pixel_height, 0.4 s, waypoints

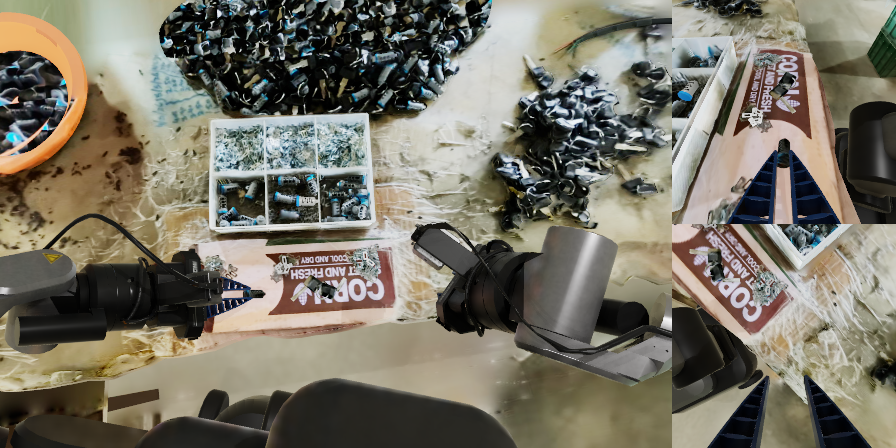R 160 846 95, -22 96 16, 59 0 81, 34. L -140 915 90, 81 58 10, 12 0 -99, 11. Camera 942, 0 98 21, 100 0 0

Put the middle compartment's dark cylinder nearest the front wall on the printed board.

R452286096500500500501 L242295026500500500515
